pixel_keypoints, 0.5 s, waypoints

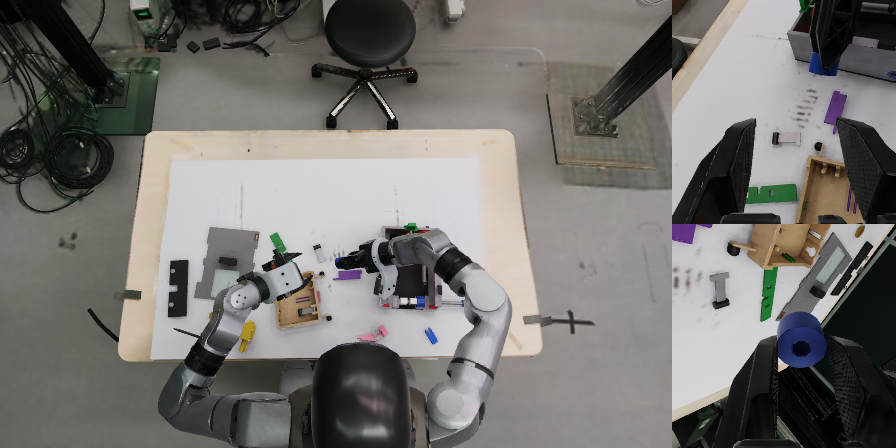R 18 80 998, -76 20 62, -57 26 -78, 25. L -64 87 951, 68 -31 67, 42 91 0, 45. Camera 1115, 1 -31 -95

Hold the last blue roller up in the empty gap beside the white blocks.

R557537505512546492507550512 L442592509492586512481537509
